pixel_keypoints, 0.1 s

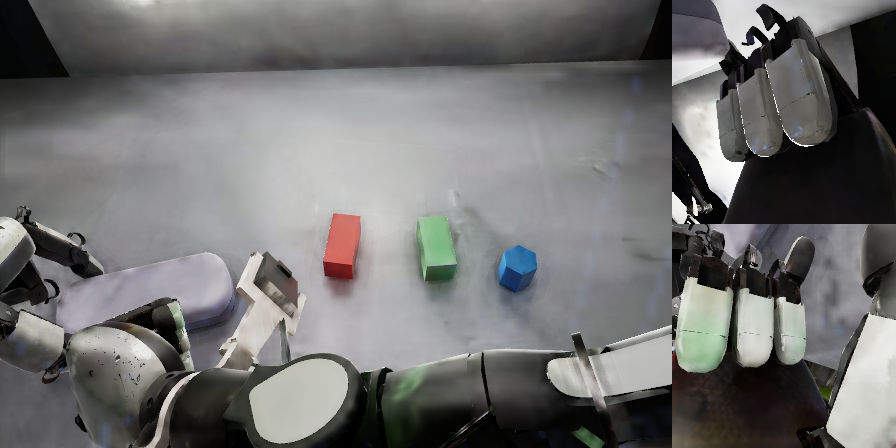R -113 120 486, 17 13 98, 98 4 -18, 40, tips 17 100 81, 18 35 87, 22 76 16, 40 75 8, 57 72 -1. L -233 82 531, 85 10 52, -25 -79 56, 63, tips 31 -113 76, 33 -23 79, 18 -74 12, 32 -73 -2, 46 -74 -15. Camera 497, -5 -58 -81

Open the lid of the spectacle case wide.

R276739534325706525383715525t500501500i500499500 L121648486259624465260681509t500500500
